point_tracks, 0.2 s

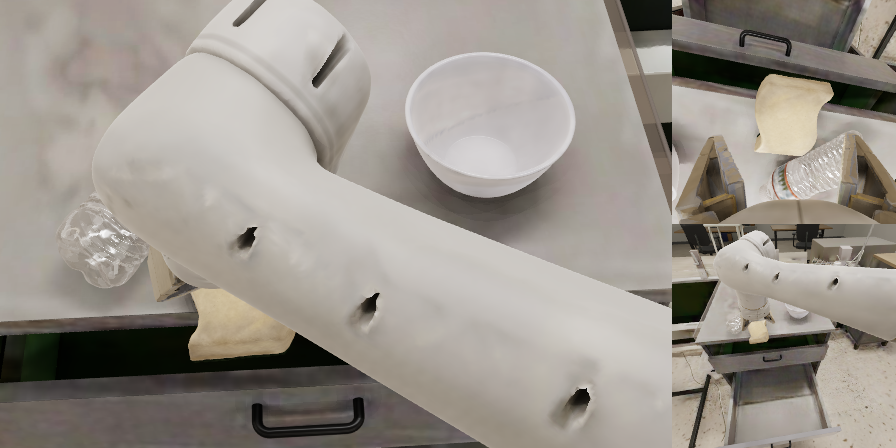R -62 27 697, -9 28 95, -96 21 -15, 106. Camera 649, 0 -59 -81
0: (246.3, 211.2, 0.583)
1: (335.1, 243.2, 0.707)
2: (153.5, 284.0, 0.688)

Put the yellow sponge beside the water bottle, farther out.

0: (245.8, 218.0, 0.593)
1: (333.2, 248.3, 0.717)
2: (153.0, 288.5, 0.697)
